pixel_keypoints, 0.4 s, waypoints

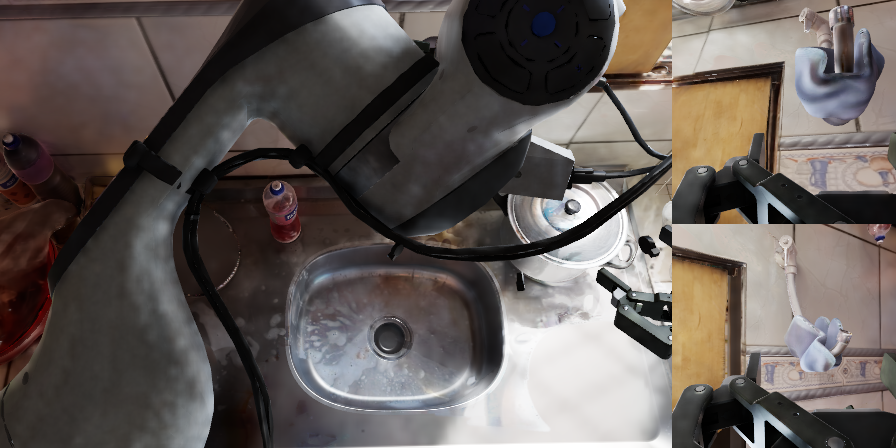R 321 30 604, -47 -56 68, -85 49 -19, 88. L 143 -160 580, 16 -21 97, -98 -15 13, 88. Camera 1096, 0 -37 -93

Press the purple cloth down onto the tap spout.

R879655500830504501753580499 L554427449508366449617401454
